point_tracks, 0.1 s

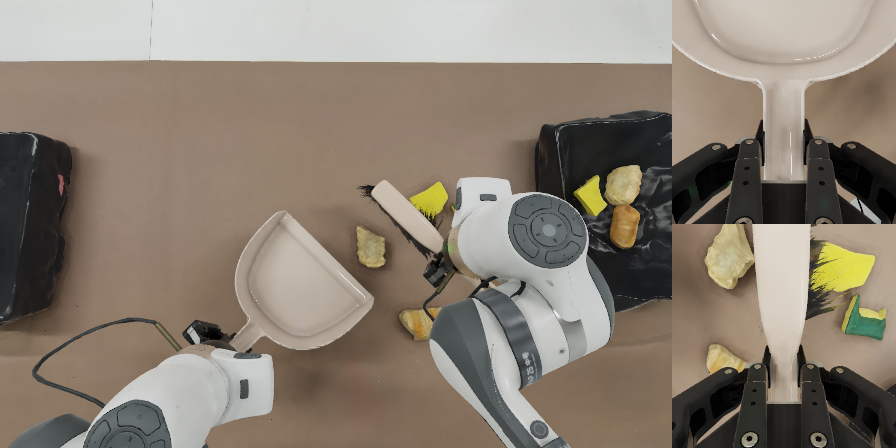R 185 50 729, -2 12 99, 72 -68 10, 24. L -155 194 681, 3 5 100, 71 70 -5, 30. Camera 856, 3 -12 -99
0: (468.8, 249.5, 0.610)
1: (436.5, 262.7, 0.727)
2: (454.6, 244.7, 0.732)
10: (213.9, 369.0, 0.561)
11: (248.7, 358.6, 0.679)
12: (226.3, 335.7, 0.682)

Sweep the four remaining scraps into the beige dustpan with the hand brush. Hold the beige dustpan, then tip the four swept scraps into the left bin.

0: (461.6, 241.0, 0.628)
1: (435.4, 250.8, 0.746)
2: (443.5, 242.6, 0.749)
10: (218.9, 370.4, 0.575)
11: (248.3, 351.5, 0.694)
12: (239.6, 342.3, 0.695)
